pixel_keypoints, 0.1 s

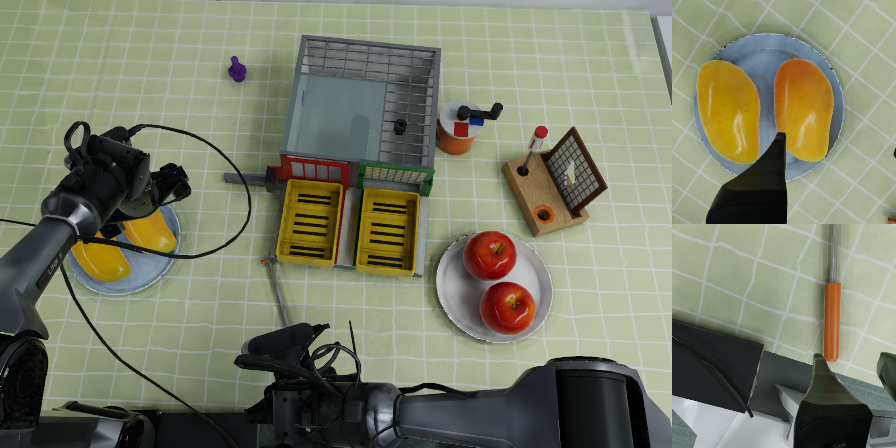R -43 231 739, -6 22 97, 95 -28 12, 43. L -285 -25 815, -17 17 97, 83 -50 24, 84. Camera 850, 0 -38 -92

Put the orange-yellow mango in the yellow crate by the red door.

R468764500449761501489742500 L289454494335449496273508493
